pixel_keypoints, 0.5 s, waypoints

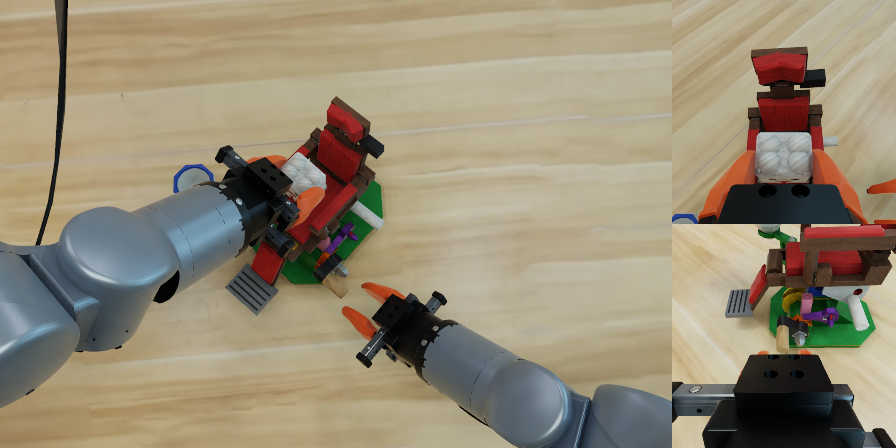R 27 88 672, -58 -28 76, 65 -72 23, 28. L -37 -43 576, 45 -32 83, 74 65 -15, 40. Camera 756, 0 -30 -95

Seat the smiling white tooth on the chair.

R598684500509642499539590501 L394486526485452522452411520
